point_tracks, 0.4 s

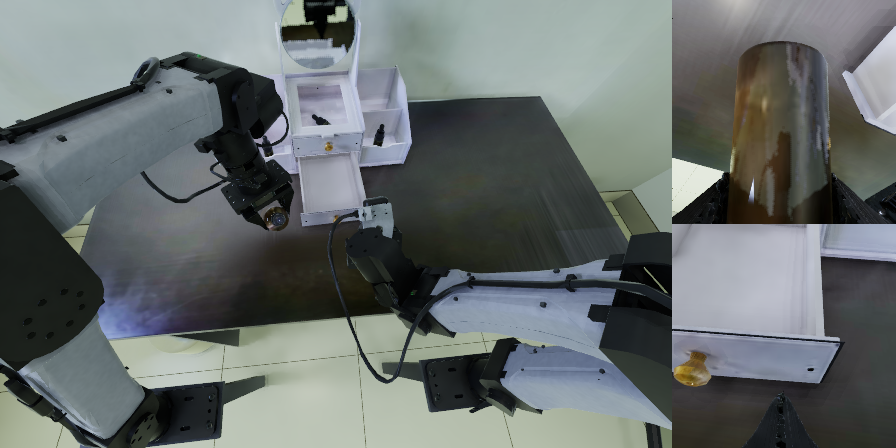R 55 5 578, -18 -52 83, 98 -17 10, 0. L -113 -12 510, 18 61 77, 80 -55 25, 44. Camera 568, 4 -44 -90
0: (380.4, 262.9, 0.477)
1: (357.9, 227.0, 0.576)
2: (367.2, 225.4, 0.579)
10: (246.8, 167.4, 0.418)
11: (289.3, 208.1, 0.518)
12: (259.7, 227.0, 0.502)

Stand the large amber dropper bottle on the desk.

0: (377.4, 259.9, 0.476)
1: (356.5, 222.6, 0.574)
2: (365.9, 221.4, 0.576)
10: (214.8, 184.4, 0.424)
11: (274.5, 220.9, 0.506)
12: (252.6, 244.3, 0.490)
